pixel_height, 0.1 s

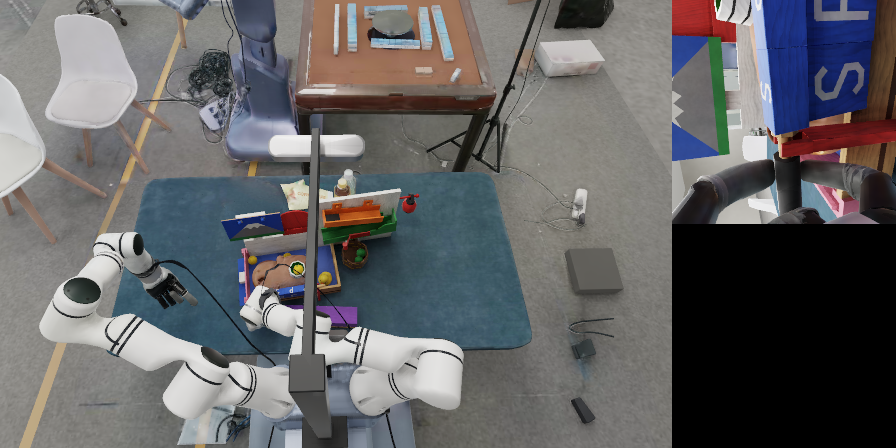R -241 1186 465, -13 28 95, 6 96 -27, 15, tips 3 100 116, -12 115 149, -15 79 83, -30 81 74, -49 81 77. L -409 1073 396, 83 50 -24, -41 85 33, 52, tips 7 86 130, 26 131 147, 27 71 84, 38 80 72, 51 86 60. Camera 1290, 0 85 52, 100 0 0

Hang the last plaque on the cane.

R262295098500500500485t500500500i500500500r500500500l500500500 L193302217500500500506t500500500i500499500m500500500r500500500
